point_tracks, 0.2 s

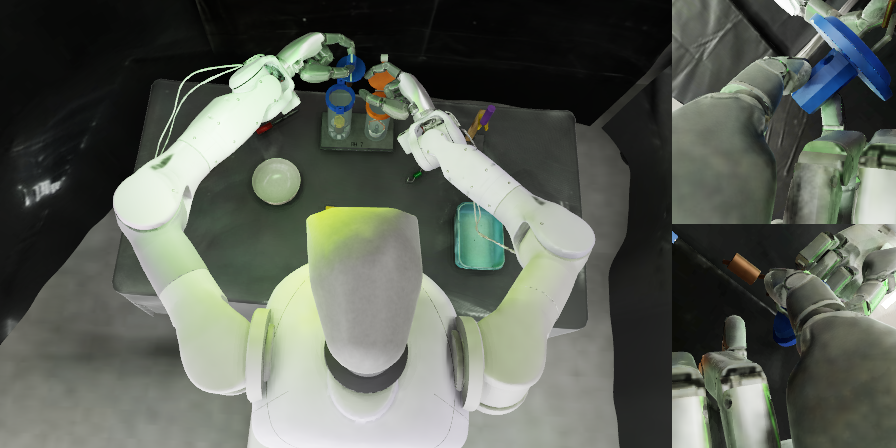R 68 -313 1159, -92 -21 32, -31 91 -29, 30, tips -48 -75 199, -45 -113 199, -25 -78 96, -5 -81 91, 14 -87 81. L 33 -345 1094, 90 13 42, 0 -96 29, 17, tips -43 81 194, -44 108 194, -26 76 99, -5 79 94, 13 84 83. Camera 1285, 1 -29 -96
0: (418.2, 92.0, 1.121)
1: (369.4, 75.8, 1.166)
2: (363.0, 94.3, 1.152)
3: (-0.048, -0.075, 0.199)
4: (-0.045, -0.113, 0.199)
5: (-0.025, -0.078, 0.096)
6: (-0.005, -0.081, 0.091)
7: (0.014, -0.087, 0.081)
10: (299.1, 46.6, 1.043)
11: (351.4, 54.4, 1.099)
12: (351.6, 69.6, 1.089)
13: (-0.043, 0.081, 0.194)
14: (-0.044, 0.108, 0.194)
15: (-0.026, 0.076, 0.099)
16: (-0.005, 0.079, 0.094)
17: (0.013, 0.084, 0.083)

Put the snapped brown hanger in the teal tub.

0: (415.7, 91.3, 1.122)
1: (367.3, 74.7, 1.168)
2: (360.5, 94.1, 1.153)
3: (-0.047, -0.075, 0.199)
4: (-0.045, -0.113, 0.198)
10: (299.2, 46.5, 1.043)
11: (351.5, 57.8, 1.096)
12: (351.6, 65.9, 1.090)
13: (-0.044, 0.081, 0.194)
